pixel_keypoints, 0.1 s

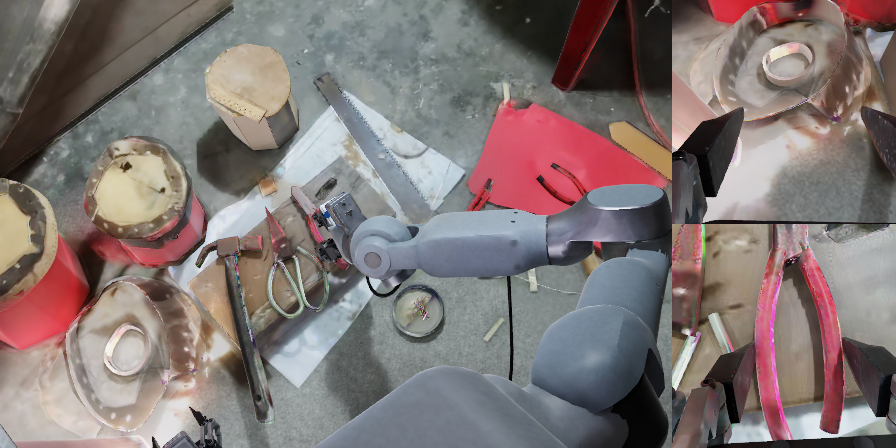R -6 27 1394, -25 -3 97, 81 -55 20, 58. L -271 334 1212, -51 -38 77, 77 -61 21, 74. Camera 1452, 0 -33 -95

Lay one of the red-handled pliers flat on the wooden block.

R514526504489530507504514501 L365862500362770500315828500
